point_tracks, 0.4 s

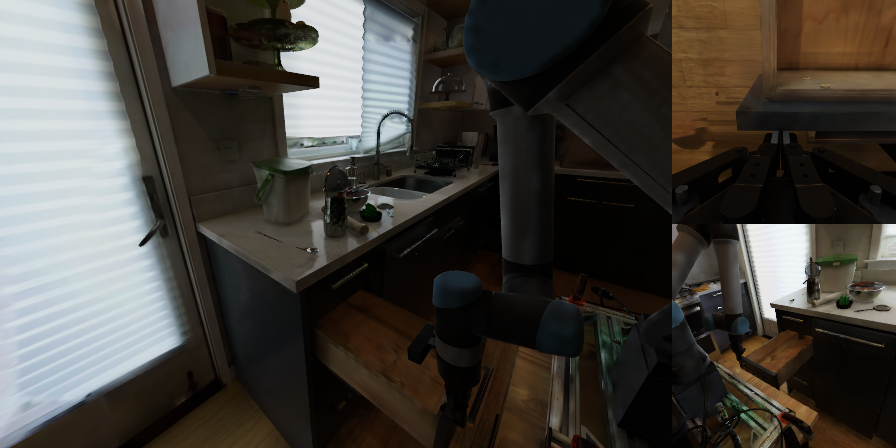R 246 382 498, 14 96 25, 67 -28 69, 1. Camera 351, -2 -93 -36
0: (458.3, 366.6, 0.468)
1: (457.8, 420.3, 0.490)
2: (461.4, 411.7, 0.505)

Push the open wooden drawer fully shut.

0: (443.6, 357.2, 0.485)
1: (441.7, 408.2, 0.511)
2: (445.3, 400.8, 0.525)
